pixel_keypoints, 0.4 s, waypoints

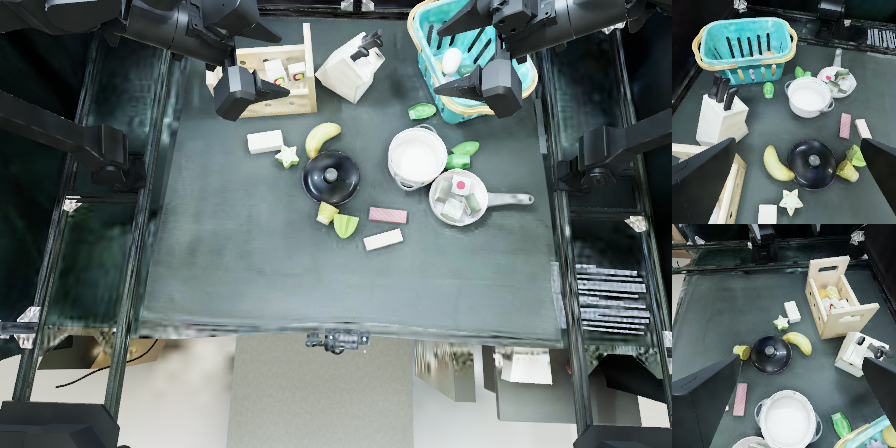R 143 -216 504, -76 8 64, 12 -96 26, 86. L -82 -223 536, 76 5 65, 17 95 -27, 86. Camera 766, 0 -25 -97

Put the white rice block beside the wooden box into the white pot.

R719195491 L362232548443317567435245550
